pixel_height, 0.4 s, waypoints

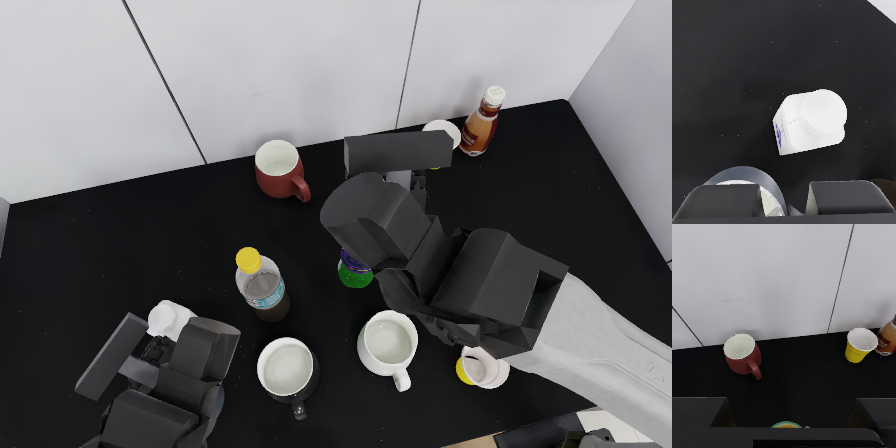R 41 479 240, -13 53 84, 99 5 12, 28. L -202 654 73, -43 80 43, 53 -16 83, 5. Camera 749, 0 90 43, 100 0 0

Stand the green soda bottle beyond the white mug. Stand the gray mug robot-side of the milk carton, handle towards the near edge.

R373224236499505492472 L197378079498496504495
